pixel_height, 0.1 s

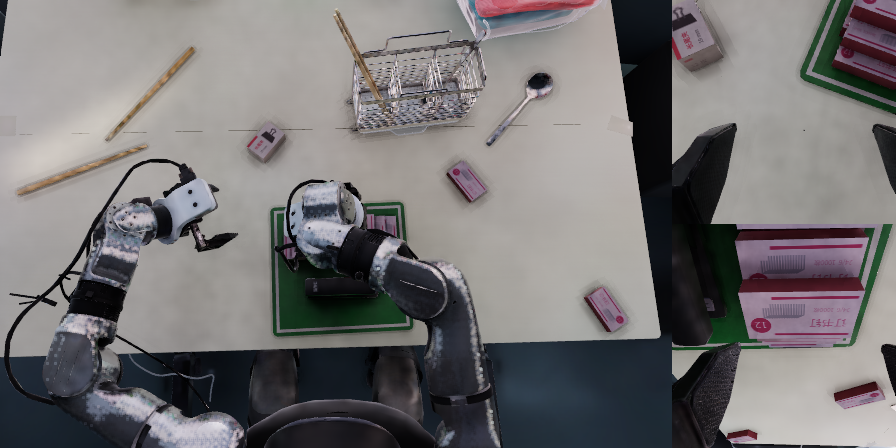R 41 772 159, 26 96 3, -3 -2 100, 79. L -174 774 182, 64 71 29, 42 0 -91, 78. Camera 863, 1 98 21, 100 -1 0

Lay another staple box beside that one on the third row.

R378219091501488493501 L223213088500500500501
